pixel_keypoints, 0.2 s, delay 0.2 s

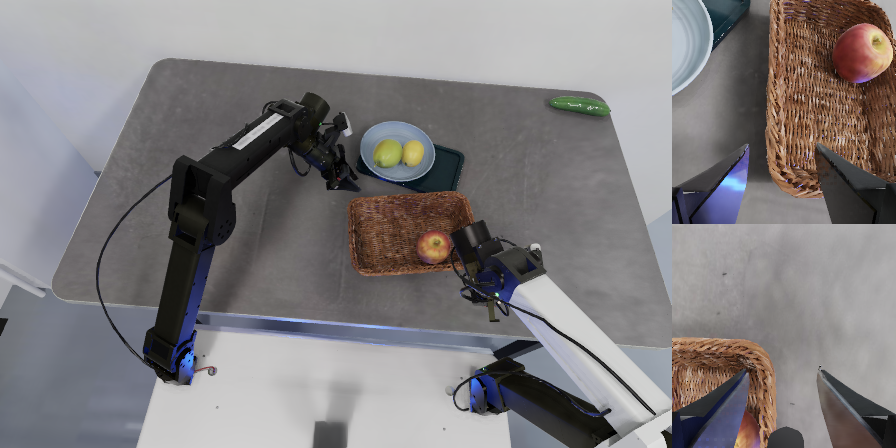R 300 97 792, 34 6 94, 6 99 -9, 41. L 41 -92 885, 70 49 52, 10 65 -75, 41. Camera 848, 2 -47 -88

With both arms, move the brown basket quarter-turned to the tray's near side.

R655583483650553487654603485 L476392494517453487513428495
